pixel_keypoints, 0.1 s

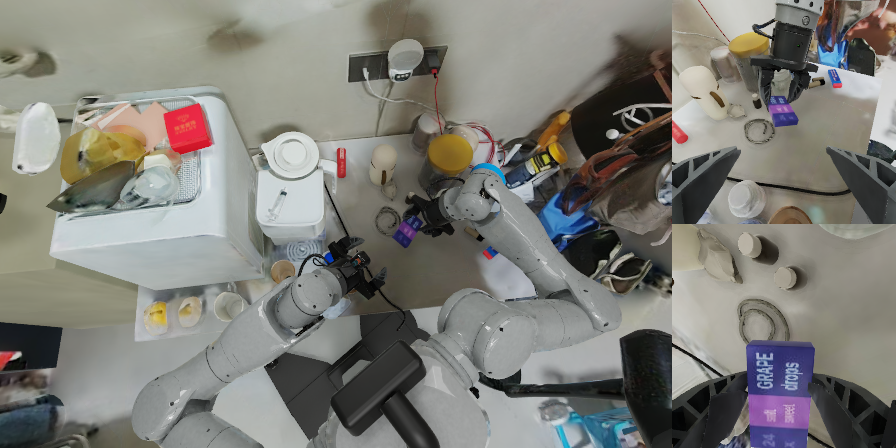R 221 3 991, -39 26 88, 74 66 13, 52. L 87 79 835, 60 -27 76, 60 78 -20, 79. Camera 1033, 0 -35 -94

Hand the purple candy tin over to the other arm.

R605485500573497503580507497 L525583573562567565536524552
